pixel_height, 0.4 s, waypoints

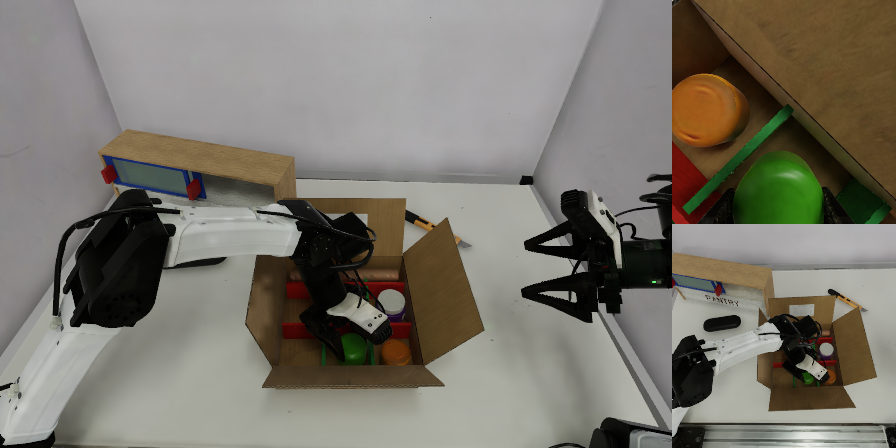R 269 404 367, -85 42 32, -35 0 -93, 85. L 36 623 383, 37 85 -36, -70 0 -72, 51. Camera 678, 1 67 74, 100 -2 0

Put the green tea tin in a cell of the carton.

R534267274500500500501 L349348048499501501485
